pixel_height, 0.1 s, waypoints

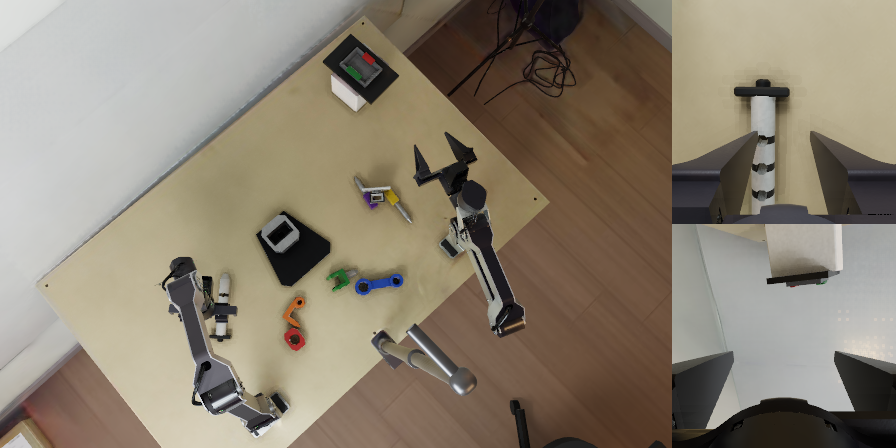R 245 1325 465, -43 1 90, -90 -12 -42, 88. L -325 1444 24, 0 96 -27, -100 0 3, 48. Camera 1495, 0 98 19, 100 0 0

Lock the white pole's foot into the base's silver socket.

R432142172500500500500 L213320051502499500499
